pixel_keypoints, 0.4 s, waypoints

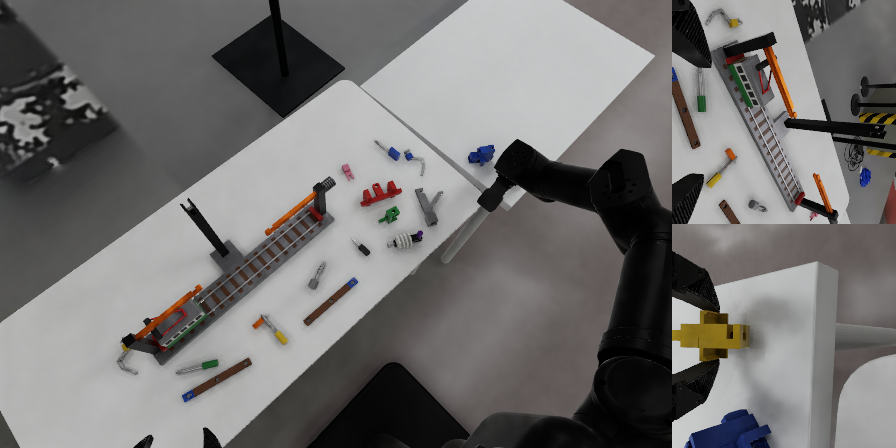R 524 -165 1180, 42 -9 90, -72 -64 27, 46. L -265 343 706, -10 -54 84, 99 -11 5, 84. Camera 1053, 0 -39 -92

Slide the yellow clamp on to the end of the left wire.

R683410496686416501680410491 L329888500
